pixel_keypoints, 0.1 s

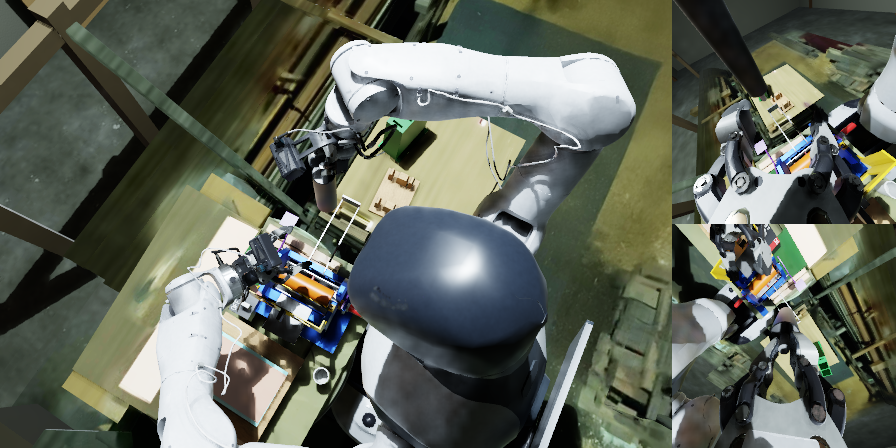R -23 -108 884, -27 43 86, -40 -87 30, 15. L -81 49 987, 83 -43 36, 48 88 -6, 73. Camera 1337, 0 -31 -95

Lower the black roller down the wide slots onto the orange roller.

R493386463480450468475436462 L411583494471555466442501474
